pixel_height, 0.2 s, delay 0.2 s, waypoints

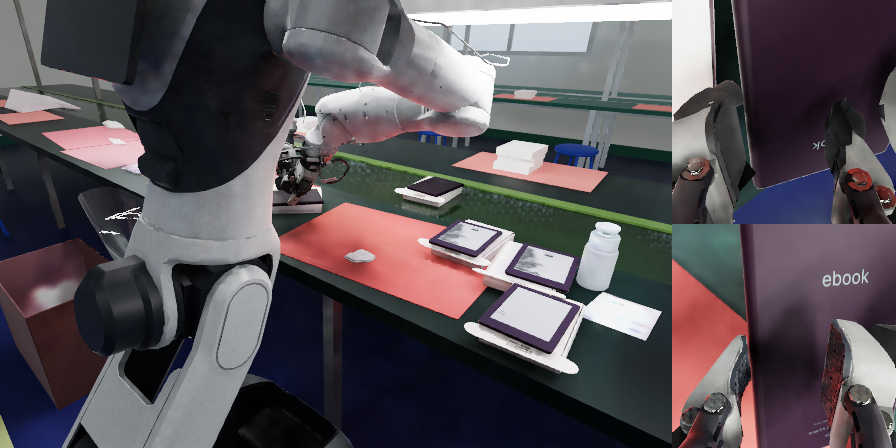R -118 366 1006, -49 84 25, -17 -38 91, 41. L -133 367 1087, 8 93 -36, 24 -37 -90, 41. Camera 460, 0 40 92, 100 0 0

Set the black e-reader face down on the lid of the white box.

R292193098502501500498 L288187093497501499497
